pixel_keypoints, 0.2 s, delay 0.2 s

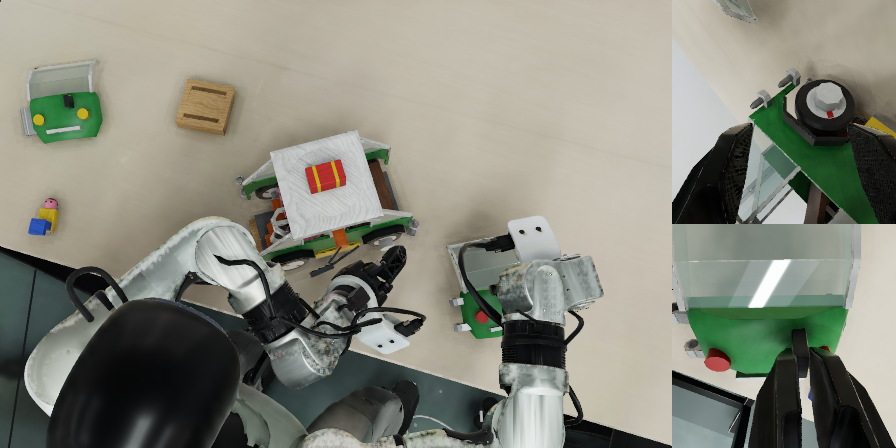R 241 97 849, -2 20 98, 98 -19 6, 8. L 64 50 868, 46 -42 78, -68 40 62, 54. Camera 928, 0 -30 -95

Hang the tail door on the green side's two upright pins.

R716597500677614500692609500 L500631516520575516561544514
